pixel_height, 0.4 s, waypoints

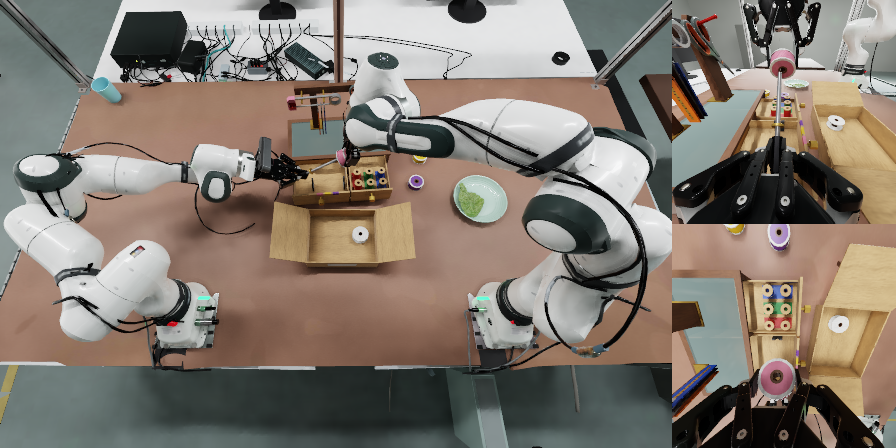R 23 802 548, -20 98 -4, 9 -2 -100, 58. L -127 898 542, 90 43 7, 7 0 -100, 17. Camera 1027, -1 93 37, 100 1 0

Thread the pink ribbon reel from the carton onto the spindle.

R343157219501501500460 L303175129500500500483
